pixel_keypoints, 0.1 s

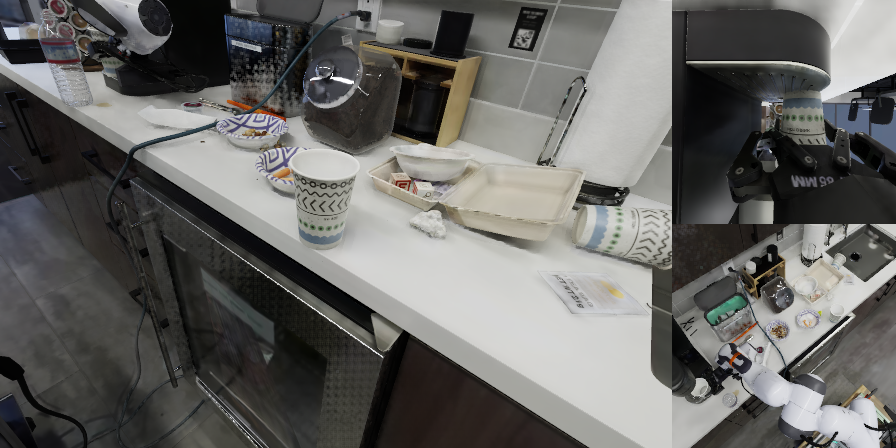R -610 -464 953, -70 -12 70, -69 36 -63, 76. Camera 299, 9 -82 -56

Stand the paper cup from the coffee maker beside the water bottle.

R290219487298236493256238487
